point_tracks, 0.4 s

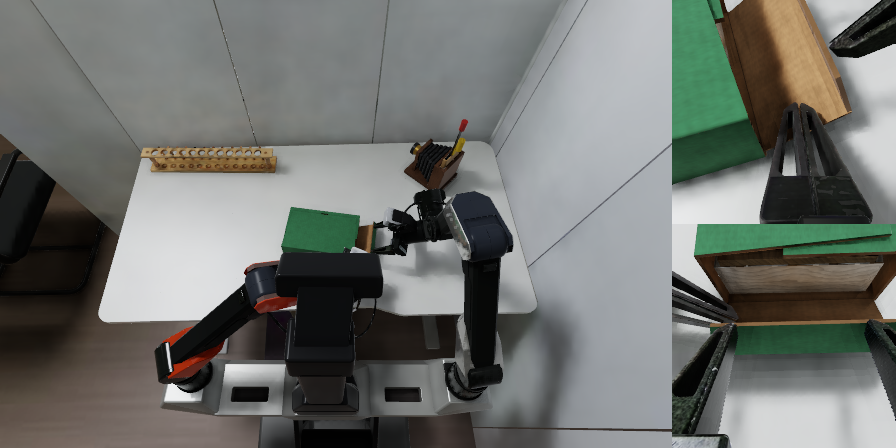R 112 40 1023, -81 16 57, 15 -87 47, 70. L 74 103 1032, 38 -50 78, 91 37 -21, 0. Camera 986, -1 -48 -88
0: (416.8, 231.8, 0.955)
1: (374.7, 253.2, 1.002)
2: (378.1, 224.3, 1.045)
10: (347.3, 288.0, 0.938)
11: (366.0, 262.3, 1.030)
12: (359.4, 259.5, 1.034)

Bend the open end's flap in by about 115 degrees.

0: (418.9, 231.6, 0.953)
1: (376.8, 253.4, 1.001)
2: (380.2, 224.3, 1.044)
10: (347.2, 288.3, 0.939)
11: (365.8, 262.8, 1.031)
12: (359.2, 260.0, 1.035)
